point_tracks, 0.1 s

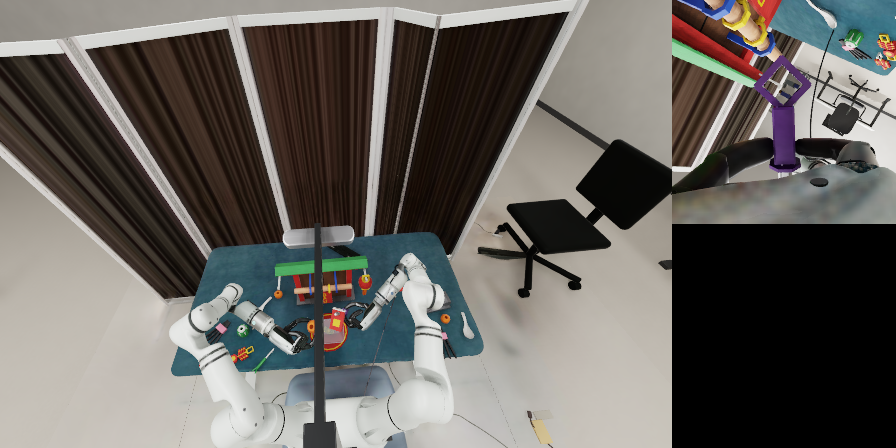R 31 325 973, -88 -13 46, -25 94 -21, 15, tips 2 106 105, -9 119 135, -14 82 80, -29 82 69, -48 84 66. L -80 346 878, 82 -32 47, 53 73 -43, 39, tips -4 94 115, 13 126 139, 14 82 76, 29 81 63, 47 85 58. Camera 1255, -4 -69 -73
0: (374.9, 321.1, 0.918)
1: (345.5, 306.7, 0.977)
2: (343.2, 316.2, 0.969)
3: (0.002, 0.106, 0.105)
4: (-0.009, 0.119, 0.135)
5: (-0.014, 0.082, 0.080)
6: (-0.029, 0.082, 0.069)
7: (-0.048, 0.084, 0.066)
10: (279.2, 346.5, 0.821)
11: (316.6, 335.1, 0.865)
12: (307.9, 319.2, 0.890)
13: (-0.004, 0.094, 0.115)
14: (0.013, 0.126, 0.139)
15: (0.014, 0.082, 0.076)
16: (0.029, 0.081, 0.063)
17: (0.047, 0.085, 0.058)

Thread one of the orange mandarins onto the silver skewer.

0: (374.9, 321.1, 0.918)
1: (345.0, 308.7, 0.975)
2: (343.7, 314.1, 0.971)
3: (0.002, 0.106, 0.106)
10: (275.5, 340.1, 0.798)
11: (312.0, 325.9, 0.848)
12: (309.5, 320.0, 0.856)
13: (-0.004, 0.093, 0.116)
